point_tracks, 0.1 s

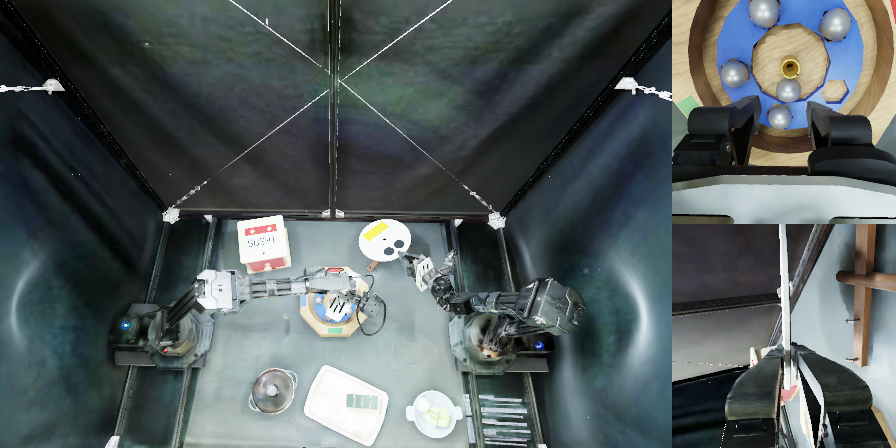R 203 96 1197, -53 -57 63, 20 63 75, 5. L 16 242 1183, 0 44 90, 45 -80 39, 37. Camera 1247, 1 -44 -90
0: (426.5, 279.7, 1.122)
1: (400.2, 252.3, 1.188)
2: (400.8, 256.9, 1.207)
10: (341.7, 291.1, 1.075)
11: (345.3, 293.9, 1.194)
12: (337.1, 310.1, 1.172)

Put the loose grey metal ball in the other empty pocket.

0: (426.5, 279.7, 1.122)
1: (400.2, 252.8, 1.190)
2: (400.7, 256.4, 1.205)
10: (342.1, 288.1, 1.074)
11: (346.2, 291.4, 1.193)
12: (338.3, 307.2, 1.171)
